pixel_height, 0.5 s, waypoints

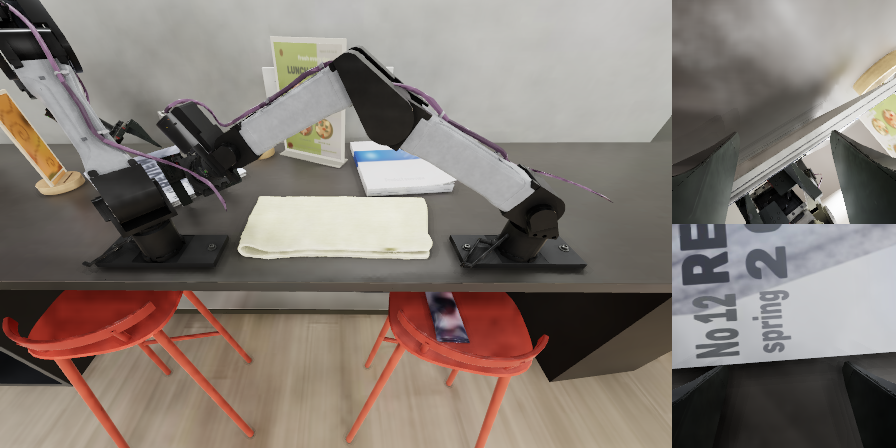R -321 324 523, -64 48 60, 68 0 73, 87. L -517 295 656, 55 78 29, 38 -55 75, 68. Camera 343, 0 64 77, 100 0 0

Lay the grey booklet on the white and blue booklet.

R206186023500505502501 L152144088525521488500
